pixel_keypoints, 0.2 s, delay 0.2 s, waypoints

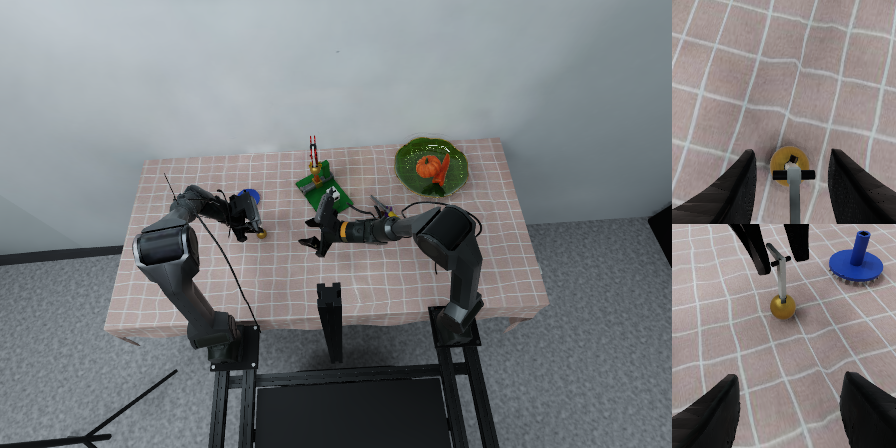R -83 25 1026, -83 4 56, 26 -86 44, 54. L -235 0 1054, 52 25 82, 29 85 -45, 37. Camera 1011, -2 -46 -89

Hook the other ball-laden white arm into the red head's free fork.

R506512500466532499475495502 L390485502423515501418488505
